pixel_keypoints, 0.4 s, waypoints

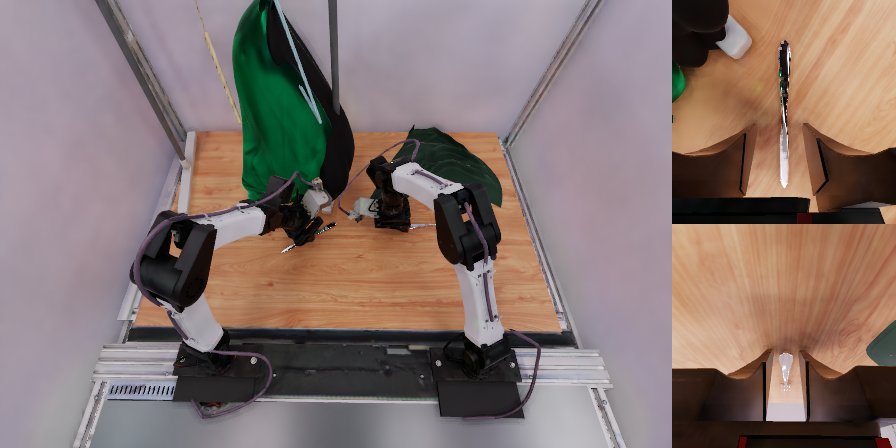R 201 2 979, 12 51 85, 1 -86 51, 32. L -82 19 946, 55 9 83, 53 73 -43, 52. Camera 859, -1 -51 -86

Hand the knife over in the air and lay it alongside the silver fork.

R569467500567512500566490500 L445510512478527511468502508
